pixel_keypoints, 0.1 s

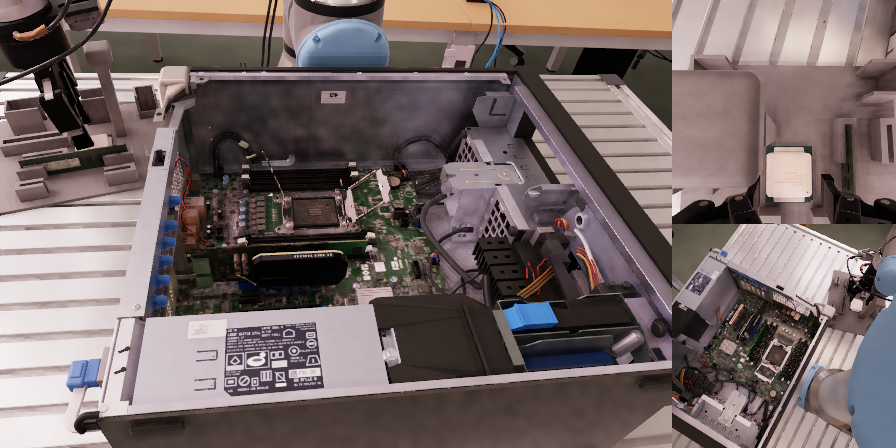R -360 -134 703, 5 66 75, 36 69 -63, 53. Camera 474, 7 -69 -72

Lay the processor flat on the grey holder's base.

R199227484242325488243371483
